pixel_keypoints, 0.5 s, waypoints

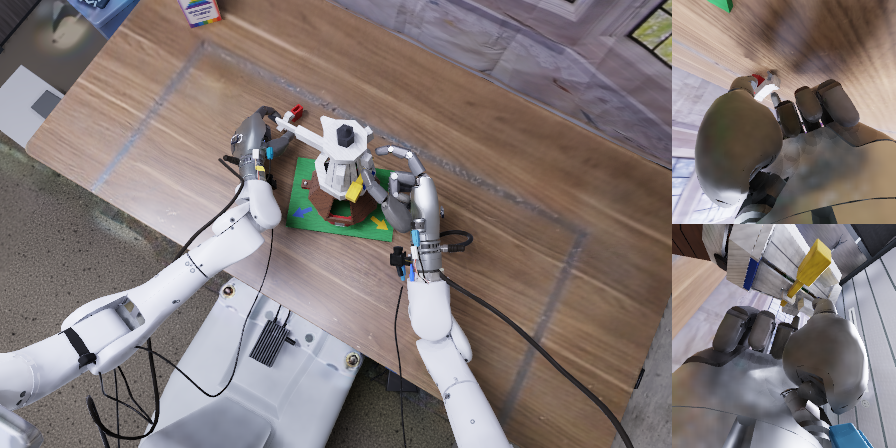R 62 -100 715, -84 -54 -3, -53 83 -20, 32, tips -37 -146 237, -36 -187 239, -13 -152 139, 9 -147 136, 26 -157 126. L -121 -235 1003, 48 -36 80, -74 -65 15, 31, tips -36 139 238, -36 178 238, -12 143 142, 9 141 144, 23 151 131. Camera 956, 0 -23 -97

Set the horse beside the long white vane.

R591463495535398490529411499t505490496i504513496 L420364505448344502455352507t504510495i503489496m500500500
